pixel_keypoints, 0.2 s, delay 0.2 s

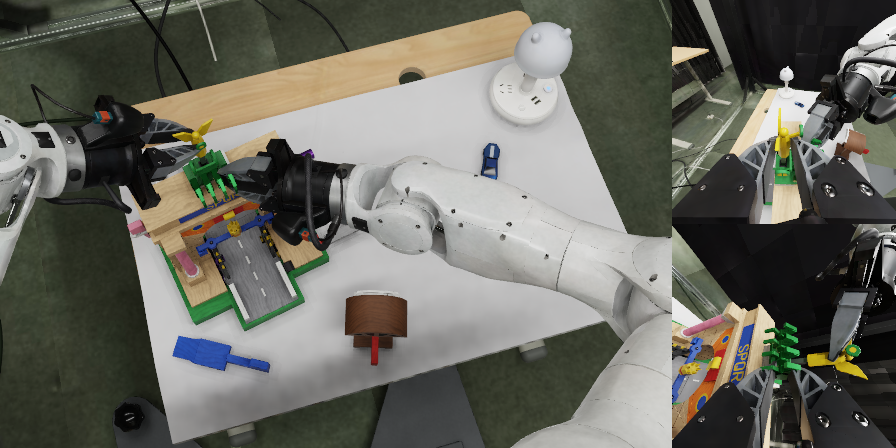R -137 -66 990, -92 -15 36, -19 -64 -75, 13. L -181 -100 939, 73 -17 66, 45 85 -27, 15. Camera 1230, 0 -32 -95

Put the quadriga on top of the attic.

R479442500399433495394417505 L265403511358394509352373504
